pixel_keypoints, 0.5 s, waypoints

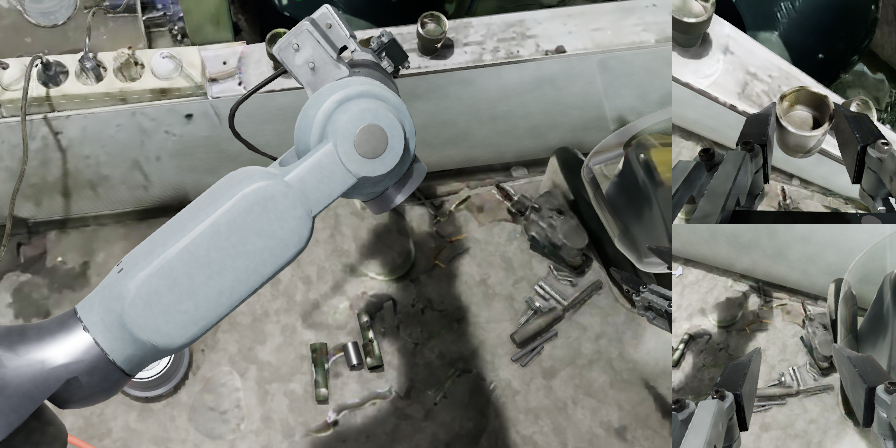R 318 41 960, -37 -32 87, 86 -48 19, 49. L 35 -187 983, 7 -41 91, 76 -58 -31, 35. Camera 1201, 0 -36 -93

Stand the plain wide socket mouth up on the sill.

R870626500774580500821536500 L533278552532210546516220531
